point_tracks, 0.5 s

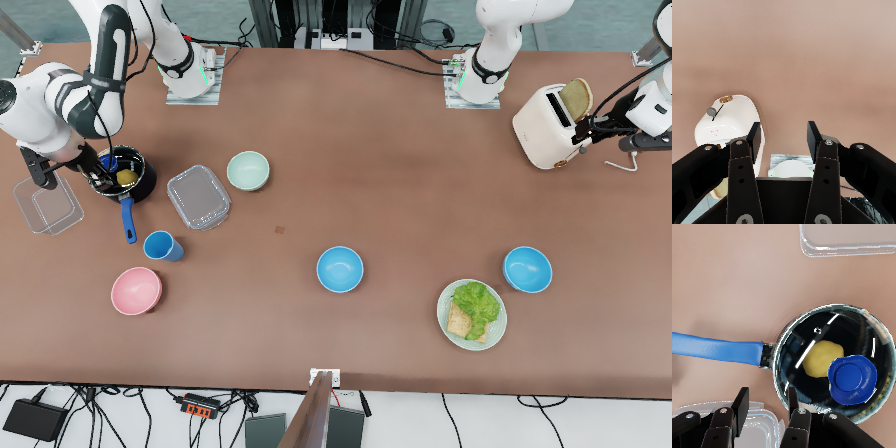R -634 -127 942, -8 29 95, -54 -82 20, 37. L 590 -201 797, -6 19 98, -100 6 -7, 48. Camera 1036, 0 -32 -95
0: (81.0, 158.0, 0.828)
1: (112.7, 186.5, 0.937)
2: (104.6, 170.3, 0.948)
10: (632.5, 112.4, 0.680)
11: (572.3, 139.3, 0.795)
12: (599.6, 138.2, 0.800)

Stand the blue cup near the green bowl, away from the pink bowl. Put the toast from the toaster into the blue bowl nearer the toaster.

0: (92.6, 176.5, 0.823)
1: (125.5, 205.1, 0.927)
2: (118.9, 189.4, 0.944)
10: (630.2, 86.4, 0.734)
11: (575.9, 118.6, 0.848)
12: (601.5, 116.1, 0.852)
